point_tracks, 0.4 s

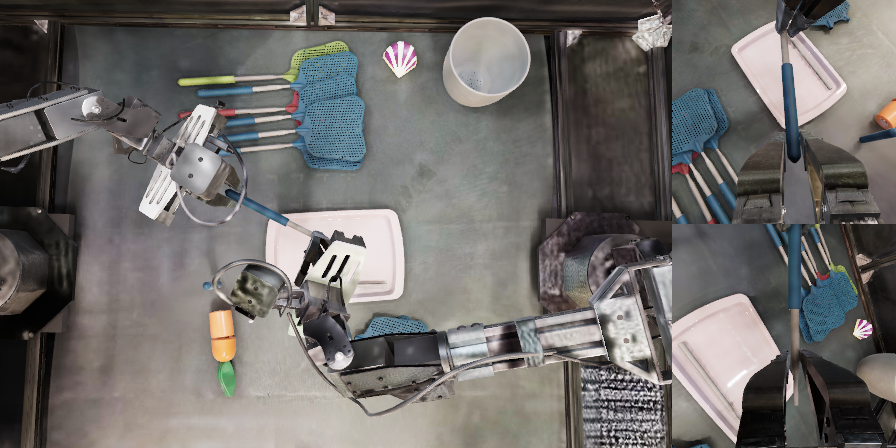R -26 24 696, -17 -57 81, 41 -79 -46, 7. L -134 -38 699, 56 41 72, -48 87 -12, 11. Camera 854, 4 -10 -99
0: (331.4, 302.7, 0.600)
1: (312.7, 249.2, 0.703)
2: (320.5, 233.8, 0.690)
10: (166.6, 150.8, 0.614)
11: (231.5, 206.0, 0.698)
12: (242.8, 186.7, 0.701)

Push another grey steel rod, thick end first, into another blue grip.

0: (313.2, 307.2, 0.604)
1: (300.9, 243.9, 0.699)
2: (306.0, 233.3, 0.688)
10: (167.0, 150.8, 0.614)
11: (233.7, 202.7, 0.699)
12: (241.1, 190.0, 0.701)
